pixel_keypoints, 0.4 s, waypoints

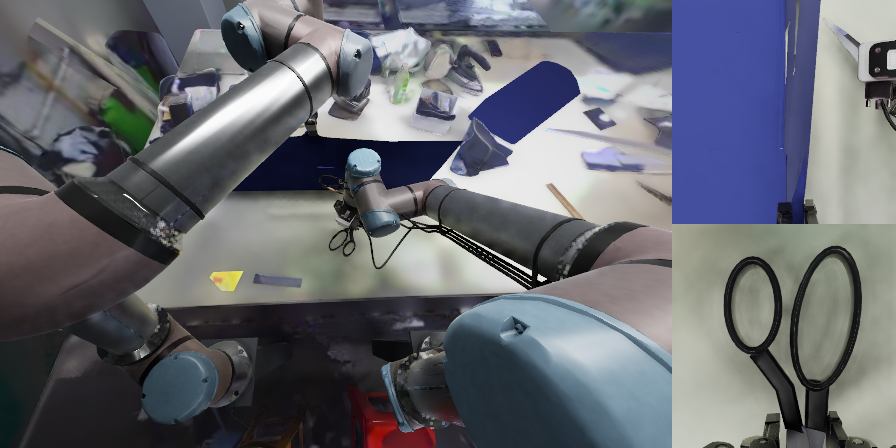R 55 0 789, -2 44 90, -87 -45 20, 31. L -65 -259 635, -2 43 90, 3 90 -43, 9. Camera 769, 2 -44 -90

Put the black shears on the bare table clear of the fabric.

R575479493568506500561504489 L473298500476364503477356497
